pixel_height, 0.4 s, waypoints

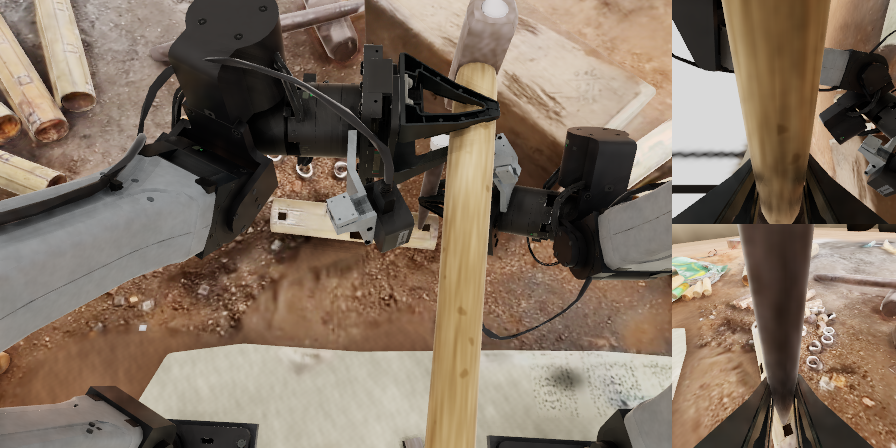R 111 530 293, -87 32 37, 41 6 91, 19. L 101 302 229, 100 1 -5, -1 100 0, 34. Camera 666, -2 90 43, 100 2 0

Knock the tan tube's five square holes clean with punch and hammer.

R441193149506499502481 L476128363500502500466
